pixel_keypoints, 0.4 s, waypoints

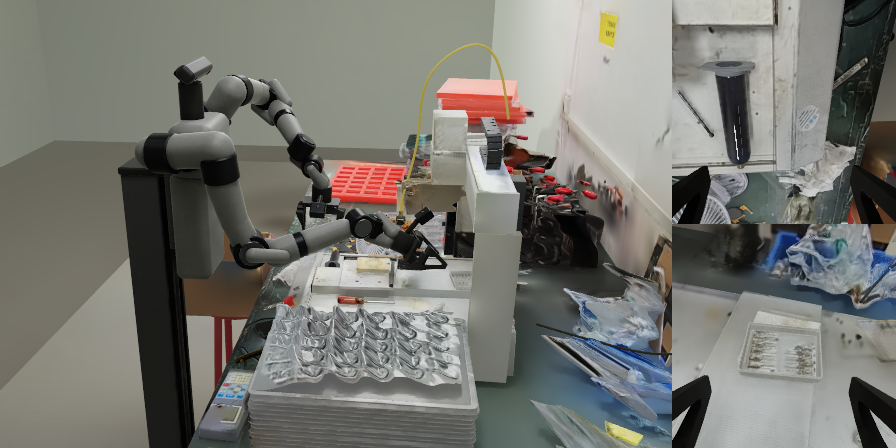R 267 91 1885, 89 40 21, 10 29 -95, 90. L -45 18 2073, -5 94 34, -99 -8 8, 89. Camera 972, 0 -94 -34

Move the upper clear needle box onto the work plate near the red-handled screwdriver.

R567529509604543505611567506 L486450499
